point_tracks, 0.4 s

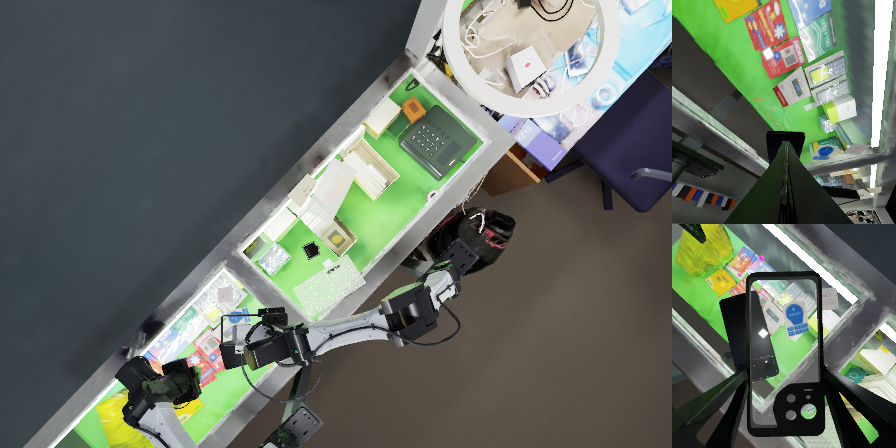R -188 272 1224, -49 4 87, -1 -100 4, 80. L -359 378 1230, 19 -1 98, -32 -95 5, 0. Camera 1321, 0 -4 -100
0: (280.7, 337.7, 1.119)
1: (262.8, 349.7, 1.221)
2: (262.6, 310.5, 1.226)
10: (171.9, 387.0, 1.112)
11: (195.3, 367.1, 1.230)
12: (197.7, 374.5, 1.229)

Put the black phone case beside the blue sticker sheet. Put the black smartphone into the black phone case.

0: (271.5, 348.1, 1.131)
1: (260.0, 359.4, 1.236)
2: (253.3, 328.0, 1.239)
10: (172.7, 387.3, 1.104)
11: (198.9, 366.3, 1.221)
12: (201.0, 373.9, 1.220)
